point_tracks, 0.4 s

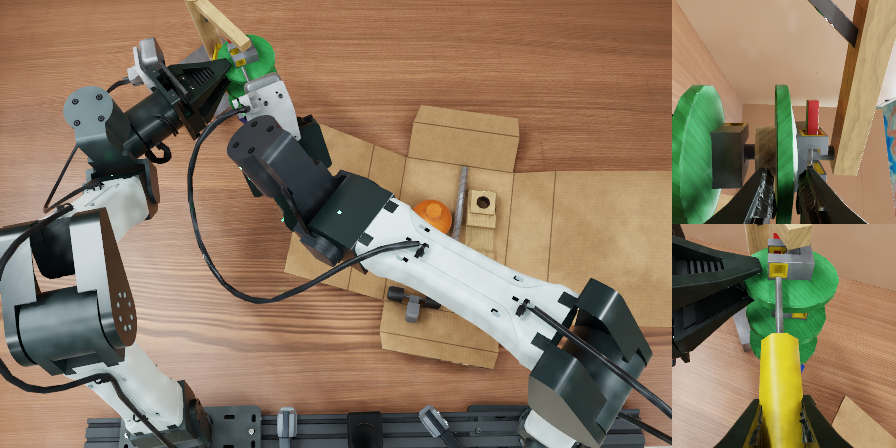R -86 -124 735, -31 -59 75, 92 -39 7, 20. L -153 -207 782, 78 -61 17, -5 -33 -94, 9. Camera 890, -5 -32 -95
0: (292.8, 176.1, 0.646)
1: (254.6, 132.6, 0.734)
2: (283.3, 120.7, 0.737)
10: (150.3, 122.4, 0.761)
11: (221.2, 65.2, 0.768)
12: (226.1, 77.4, 0.795)

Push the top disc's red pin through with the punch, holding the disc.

0: (312.1, 223.8, 0.627)
1: (278.5, 169.8, 0.716)
2: (293.4, 163.8, 0.718)
10: (150.3, 122.4, 0.761)
11: (221.9, 67.1, 0.772)
12: (225.3, 75.6, 0.791)
